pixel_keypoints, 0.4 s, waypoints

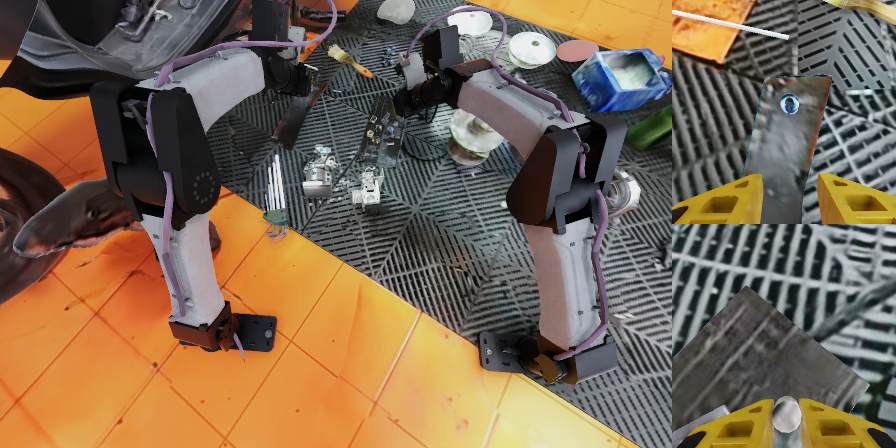R 181 -331 660, -25 -28 93, 90 -43 11, 12. L -97 -362 612, 16 -40 90, 98 19 -9, 28. Camera 565, -3 -31 -95

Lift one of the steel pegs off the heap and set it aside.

R590308520562324517568319515 L444272482469285484454281484
